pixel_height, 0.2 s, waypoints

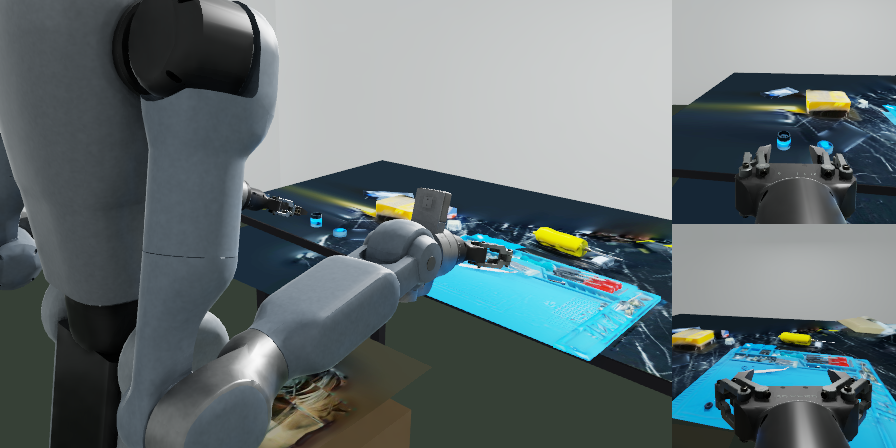R 252 389 980, 57 28 78, 81 -2 -58, 103. L -94 446 1363, 61 40 69, 75 0 -67, 58. Camera 511, 0 33 94, 100 0 0

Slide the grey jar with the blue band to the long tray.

L302213047498498502498
